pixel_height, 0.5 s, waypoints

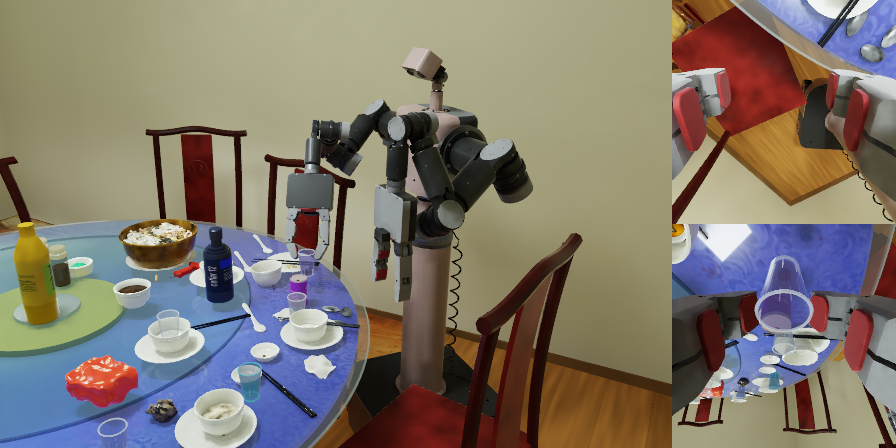R -92 722 1678, -5 86 -51, 99 -2 -14, 48. L 142 681 1385, -1 100 0, -37 -1 93, 106. Camera 850, 0 34 94, 100 0 0

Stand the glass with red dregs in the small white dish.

R265245137500523493499 L391287169
